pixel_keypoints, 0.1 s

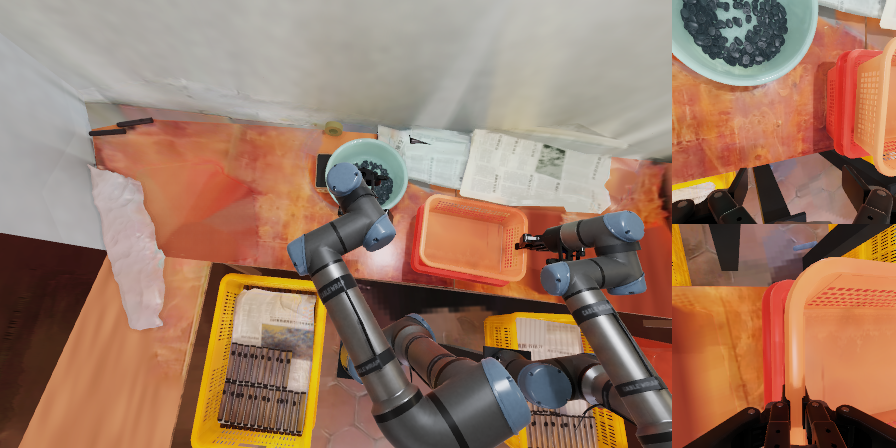R 592 73 1060, -29 22 93, -94 -25 -24, 12. L 101 0 984, 28 31 91, 94 9 -32, 88. Camera 1231, 0 -27 -96

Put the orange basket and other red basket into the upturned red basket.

R714526516683537513678534516 L525479500
